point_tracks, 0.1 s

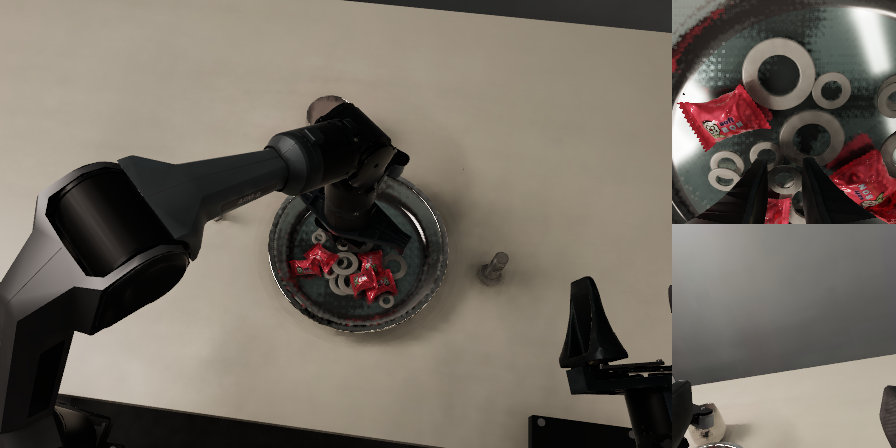R 261 62 514, -7 -92 38, 95 6 31, 100. L 13 19 782, -3 45 89, 85 48 -21, 18. Camera 741, 0 -42 -91
0: (676.9, 442.5, 0.468)
1: (580.1, 294.4, 0.495)
2: (689.2, 296.9, 0.533)
10: (350.7, 192.9, 0.675)
11: (358.3, 245.1, 0.778)
12: (333.6, 231.1, 0.786)

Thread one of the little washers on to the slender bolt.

0: (677.0, 442.5, 0.468)
1: (580.2, 294.3, 0.495)
2: (689.4, 296.8, 0.532)
10: (354.5, 186.1, 0.660)
11: (362.3, 236.9, 0.765)
12: (341.3, 225.1, 0.772)
